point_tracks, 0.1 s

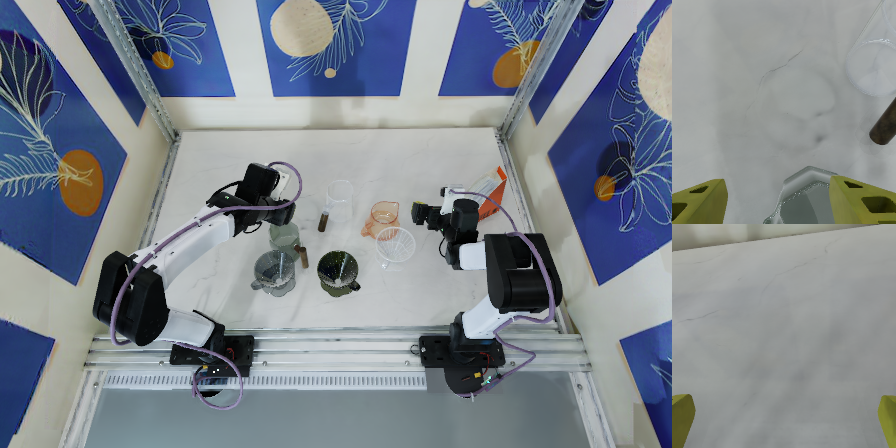R 282 -54 1045, -13 -54 83, 99 0 15, 93. L -152 -49 963, 19 -11 98, 93 34 -14, 50. Camera 950, -2 -52 -85
0: (451.4, 227.9, 0.945)
1: (416.1, 204.8, 1.037)
2: (453.7, 205.1, 1.054)
10: (260.3, 208.4, 0.846)
11: (290.5, 209.8, 0.958)
12: (266.1, 201.0, 0.968)

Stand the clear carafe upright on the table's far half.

10: (286.5, 202.6, 0.830)
11: (313.9, 218.3, 0.936)
12: (290.8, 207.1, 0.954)
